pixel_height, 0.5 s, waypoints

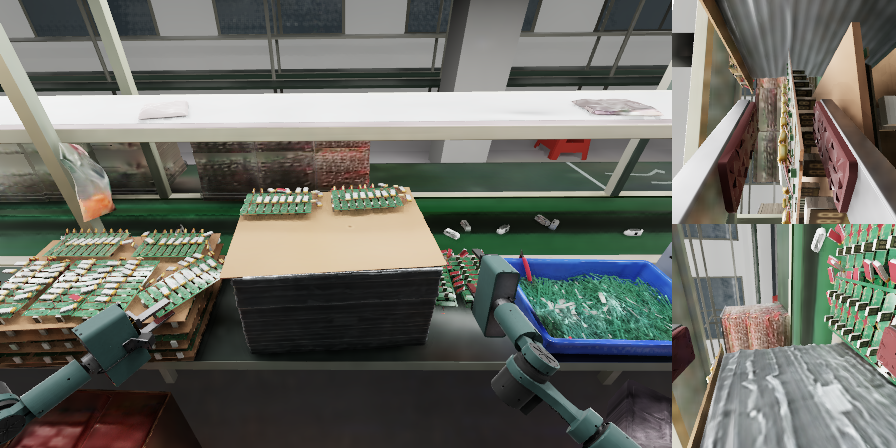R 325 525 572, 3 22 98, -1 98 -22, 85. L -378 540 472, 55 -1 84, 0 100 1, 24. Base. Camera 715, -1 56 83, 100 1 0

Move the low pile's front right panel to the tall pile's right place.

R474270191500500500501 L165311172498500501476 B500500500
